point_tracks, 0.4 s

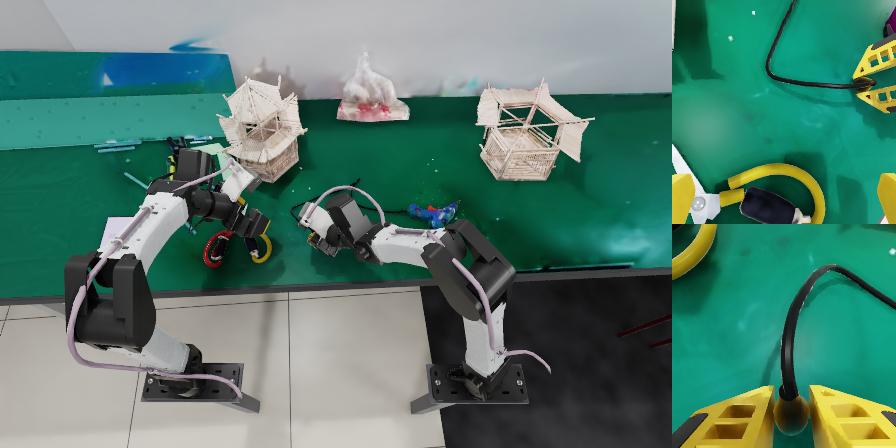R -52 23 1007, -59 -3 81, 46 -83 30, 16. L -197 -29 935, 54 10 83, 70 50 -51, 92. Camera 929, 0 -48 -88
0: (344.4, 235.8, 0.910)
1: (312.1, 239.2, 1.001)
2: (318.9, 227.3, 1.012)
10: (210.9, 204.8, 0.834)
11: (266.6, 223.7, 0.906)
12: (238.3, 200.5, 0.963)

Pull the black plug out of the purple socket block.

0: (340.4, 235.5, 0.913)
1: (306.1, 242.4, 1.001)
2: (319.5, 220.7, 1.020)
10: (209.9, 205.5, 0.837)
11: (260.9, 215.8, 0.934)
12: (220.7, 204.0, 0.969)
